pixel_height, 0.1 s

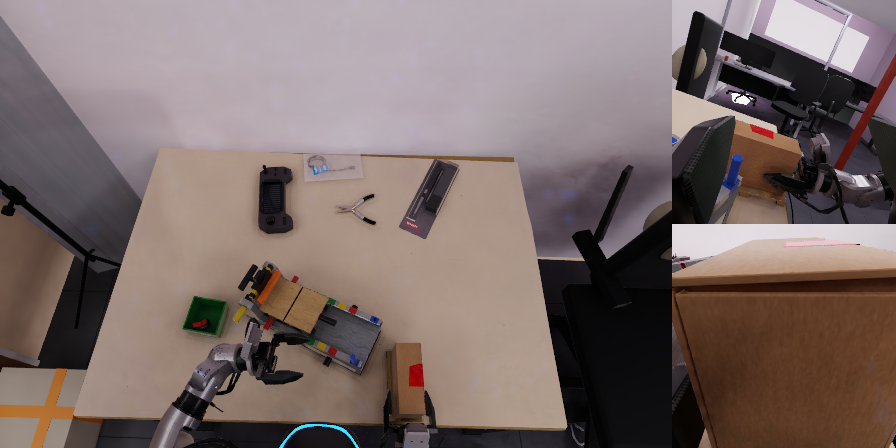R 158 1043 128, 2 -1 100, 100 0 -2, 79. L -75 875 180, 97 -23 -2, -11 -36 -93, 77. Camera 1099, 0 88 48, 100 1 0

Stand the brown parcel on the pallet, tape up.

R408396059501500500501 L286363226503489503501
